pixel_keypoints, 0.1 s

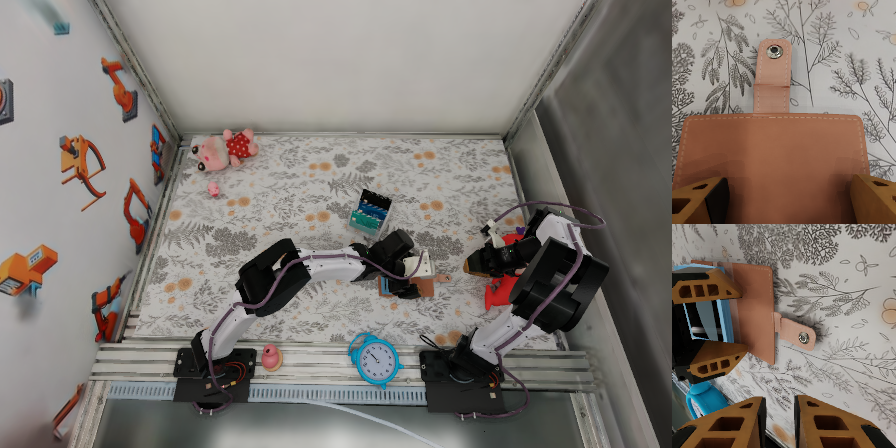R 349 120 914, -64 37 68, 77 32 55, 14. L 225 155 974, 72 35 60, -2 87 -49, 60. Camera 946, -1 -48 -87

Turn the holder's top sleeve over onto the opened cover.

R677547500630567502635571498 L543559487581597465578551471
